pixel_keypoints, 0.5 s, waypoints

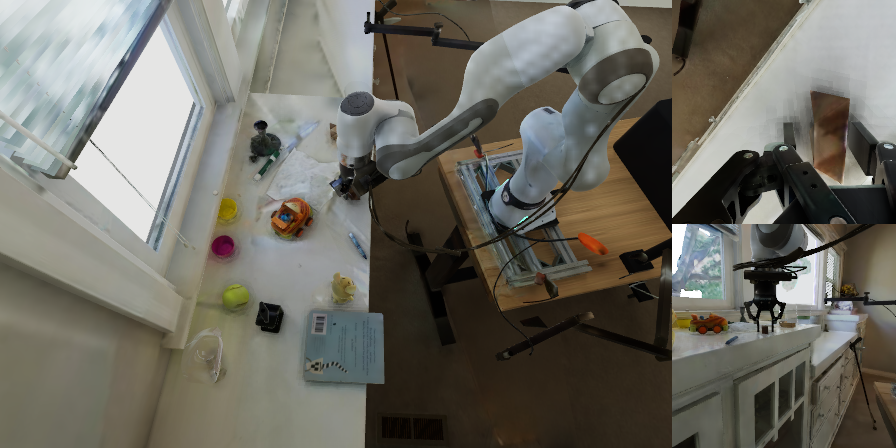R 45 -96 1059, 0 45 89, -81 52 -27, 45. Camera 914, 0 -45 -89

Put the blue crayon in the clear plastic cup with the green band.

R512404446527440445503462440
